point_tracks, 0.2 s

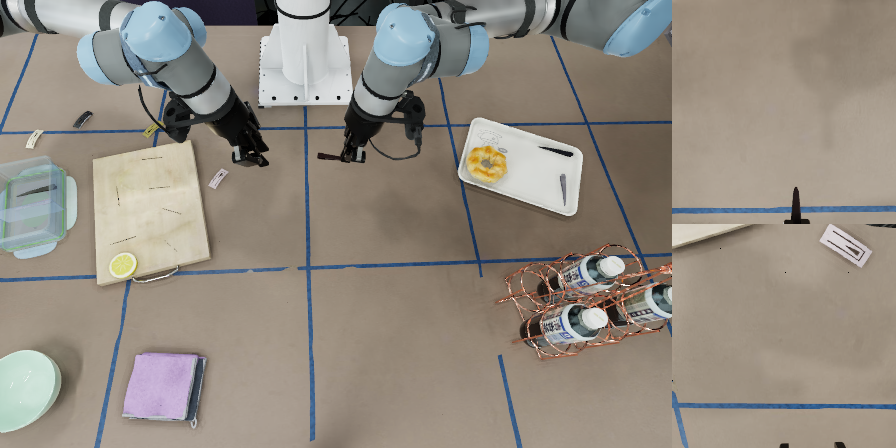R -153 -143 760, 31 38 87, -6 -91 42, 34. L 23 -146 787, -25 40 88, 1 91 -41, 8. Camera 810, 4 -41 -91
0: (229.7, 118.6, 0.655)
1: (261.8, 166.1, 0.749)
2: (262.3, 144.4, 0.771)
10: (364.1, 119.8, 0.682)
11: (346.7, 161.6, 0.782)
12: (346.5, 150.9, 0.793)

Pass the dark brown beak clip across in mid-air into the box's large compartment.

0: (260.0, 119.3, 0.666)
1: (287.8, 166.0, 0.759)
2: (287.8, 144.8, 0.782)
10: (326.0, 117.9, 0.673)
11: (312.7, 159.5, 0.773)
12: (312.5, 151.5, 0.782)
